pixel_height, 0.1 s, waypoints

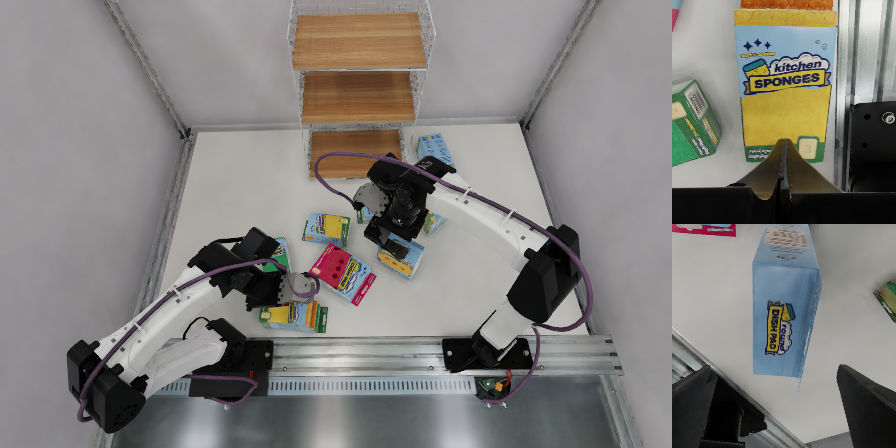R 126 763 384, -14 99 10, 50 -2 87, 85. L -173 826 259, 41 91 -3, -6 0 -100, 0. Camera 939, -3 87 49, 100 4 0

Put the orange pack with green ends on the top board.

R402244150503504502501 L275302112500501499500
